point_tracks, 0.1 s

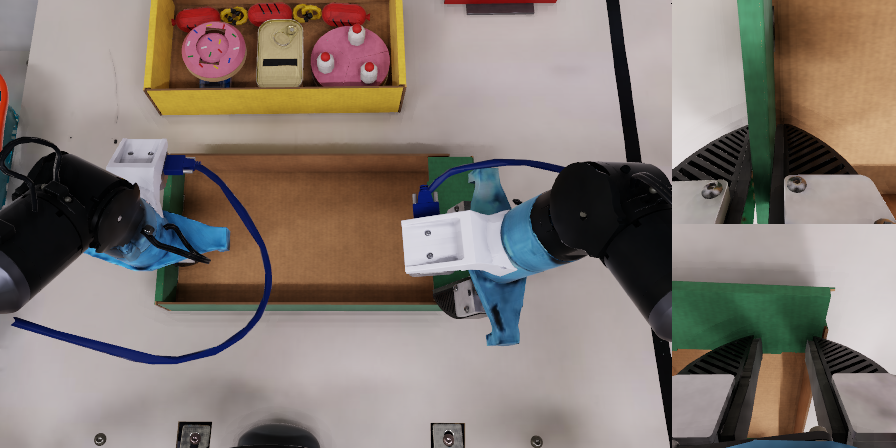R 117 51 625, -30 27 92, 4 96 -27, 33. L -191 38 680, 1 22 98, 100 0 -1, 10. Camera 834, -1 -27 -96
0: (510.0, 245.4, 0.516)
1: (443.4, 247.8, 0.633)
2: (448.0, 297.0, 0.618)
10: (135.1, 236.1, 0.563)
11: (183.4, 256.6, 0.680)
12: (157.5, 256.5, 0.680)

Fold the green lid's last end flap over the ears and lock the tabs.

0: (512.4, 254.9, 0.517)
1: (450.0, 241.9, 0.636)
2: (444.8, 290.3, 0.625)
10: (135.0, 236.2, 0.563)
11: (179.0, 256.6, 0.680)
12: (161.8, 256.5, 0.680)
